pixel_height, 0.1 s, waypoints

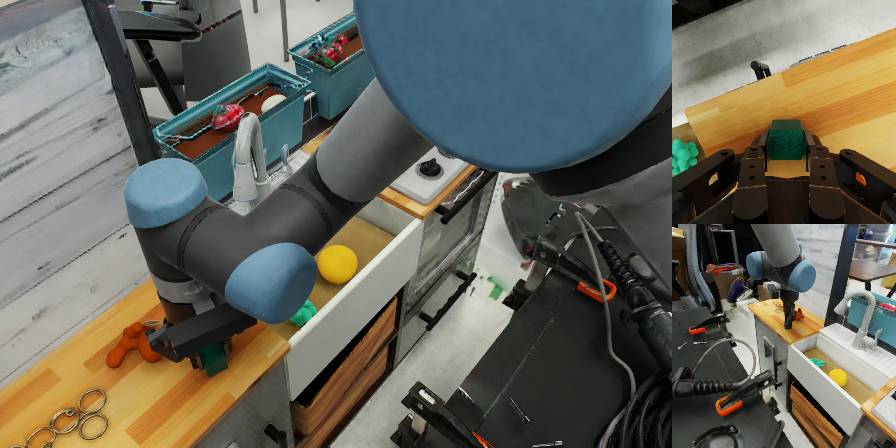R -163 667 405, 0 100 0, -86 0 -50, 27. Camera 807, 0 72 69, 100 0 0

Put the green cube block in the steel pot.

R209343158500500500474
